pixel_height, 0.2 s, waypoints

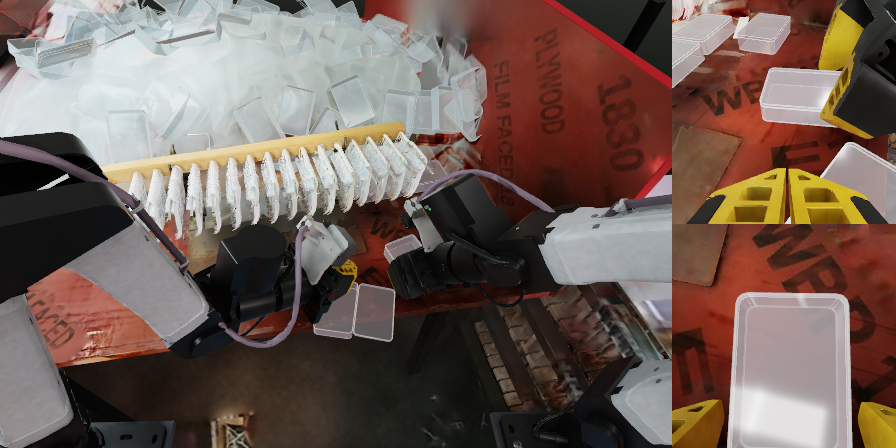R 140 526 346, -24 84 48, 90 0 44, 68. L 24 503 325, 79 36 49, 53 0 -85, 0. Camera 554, 1 77 64, 100 -1 0

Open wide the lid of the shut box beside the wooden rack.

R418258038504502503499 L349270051
